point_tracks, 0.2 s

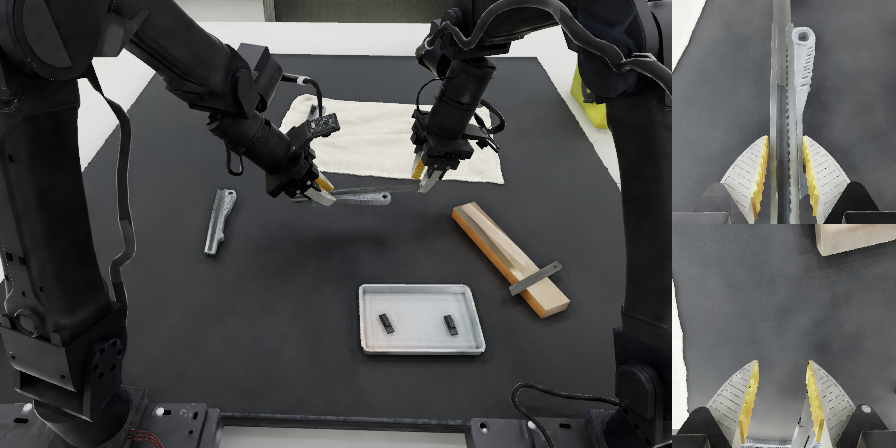R 134 -72 719, -27 73 63, 17 68 -72, 29. L -15 -48 680, 66 49 58, 13 67 -73, 22. Camera 509, 0 -73 -69
0: (453.4, 111.8, 0.644)
1: (416.2, 169.6, 0.737)
2: (425.6, 188.5, 0.702)
10: (266.4, 145.0, 0.611)
11: (327.6, 201.0, 0.665)
12: (324.3, 183.7, 0.696)

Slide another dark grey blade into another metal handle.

0: (439.0, 113.6, 0.641)
1: (404.6, 171.2, 0.735)
2: (413.5, 190.7, 0.699)
10: (266.4, 145.0, 0.611)
11: (326.7, 196.3, 0.673)
12: (325.1, 188.0, 0.688)
